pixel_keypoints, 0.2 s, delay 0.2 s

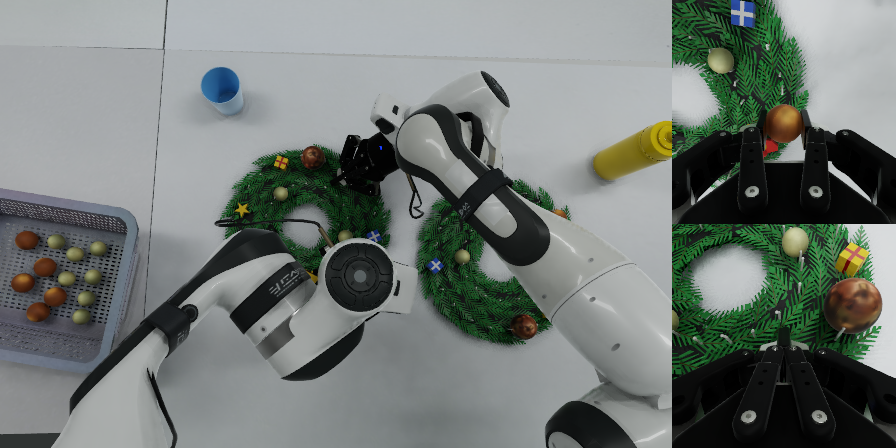R 2 -85 858, -68 34 65, -33 -93 14, 0. L 19 102 763, -1 15 99, 55 83 -12, 34. Camera 867, 1 -15 -99

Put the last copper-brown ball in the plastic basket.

R545400518503448517499430518 L481581451491601459475565459
